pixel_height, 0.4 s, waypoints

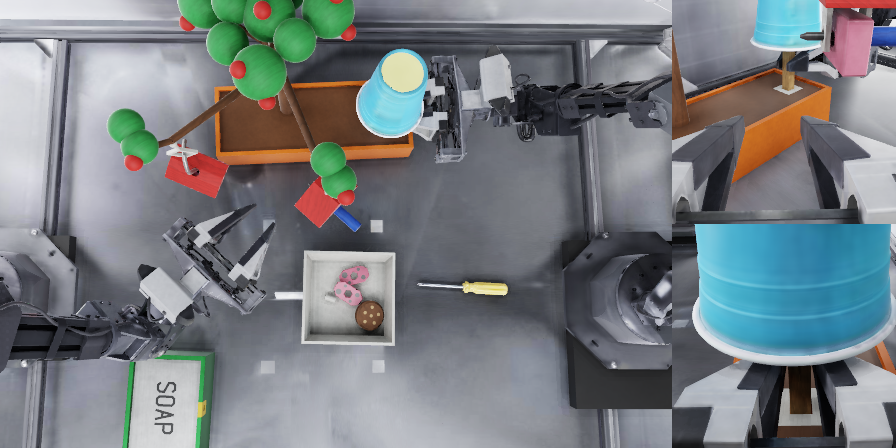R 94 793 277, -100 1 -6, -6 0 100, 12. L -89 745 108, 68 -2 73, 73 -1 -68, 31. Camera 883, 2 99 14, 100 -2 0

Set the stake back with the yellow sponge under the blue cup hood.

R389115079500500500488 L259220137500500500501
